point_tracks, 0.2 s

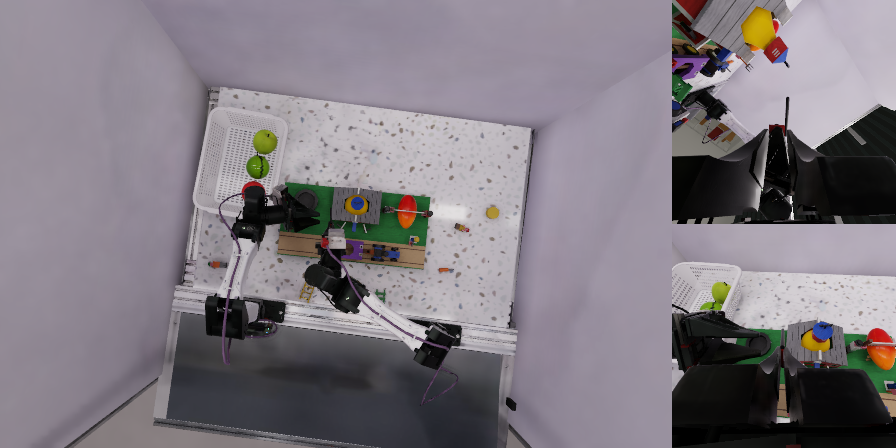R -15 4 1195, 0 -94 33, 100 2 4, 2. L -63 -20 1223, 95 -13 30, 8 -78 -62, 25. Camera 1429, -1 -4 -100
0: (330.6, 265.8, 1.155)
1: (327.1, 225.4, 1.195)
2: (334.8, 225.5, 1.196)
10: (274.8, 222.4, 1.187)
11: (315.2, 211.0, 1.208)
12: (314.4, 223.1, 1.237)

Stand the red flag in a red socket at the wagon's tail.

0: (330.7, 265.8, 1.155)
1: (327.5, 225.4, 1.195)
2: (334.4, 225.5, 1.196)
10: (270.5, 222.0, 1.173)
11: (311.6, 210.4, 1.191)
12: (311.0, 222.4, 1.220)
